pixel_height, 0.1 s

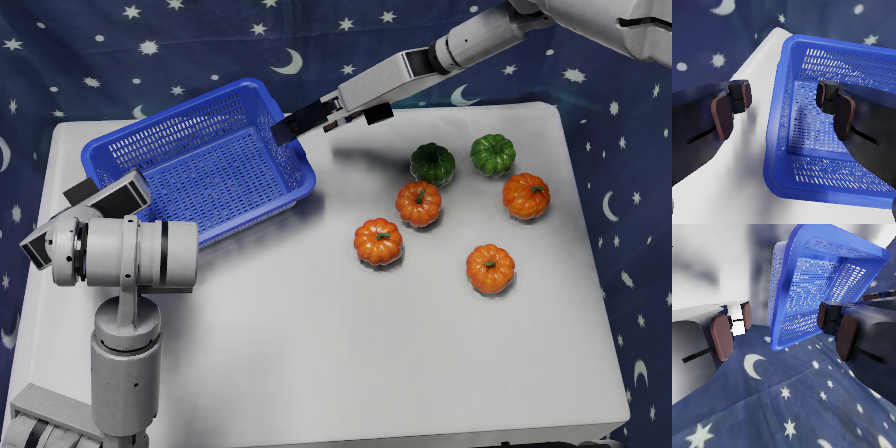R -53 876 557, -68 73 7, -65 -56 -52, 101. L -379 896 437, -29 81 52, 84 -4 54, 102. Camera 1018, 0 92 40, 100 0 0

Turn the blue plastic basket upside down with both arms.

R296132125500500500500 L105197110500499499500
